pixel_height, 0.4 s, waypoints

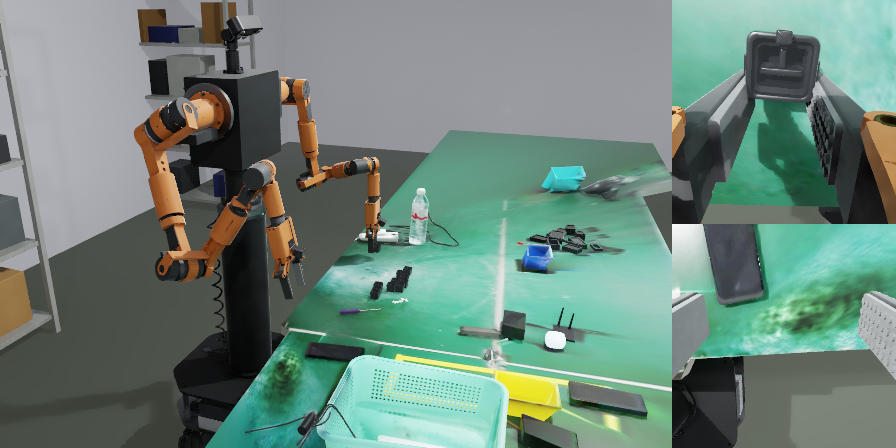R -104 695 1396, 21 97 -7, -33 0 -94, 72. L 138 865 2110, 1 100 0, -33 0 -94, 28. Camera 909, 0 34 94, 100 0 0

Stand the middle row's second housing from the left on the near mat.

R296292214500500500500 L372249039500502500490
